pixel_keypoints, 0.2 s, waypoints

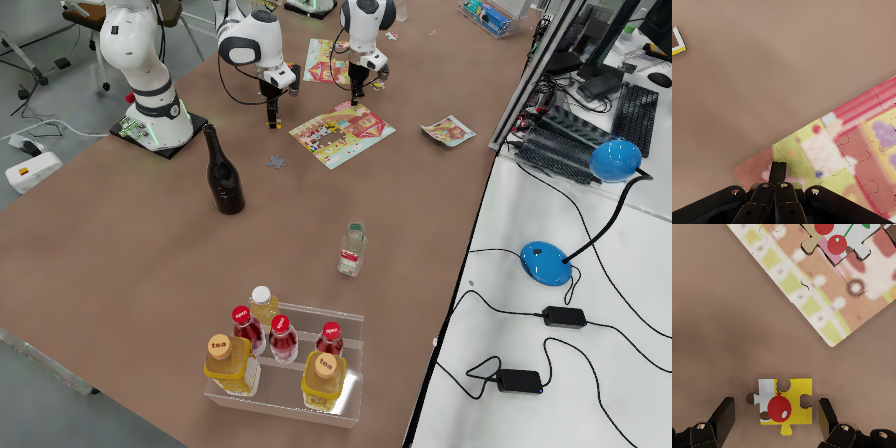R -219 -372 1273, -7 55 83, 4 83 -55, 74. L 70 -460 1361, -7 55 83, 20 82 -53, 0. Camera 873, 6 -56 -82

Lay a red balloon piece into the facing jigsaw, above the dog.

R438301501440329503440359498 L522281509519326506517319510
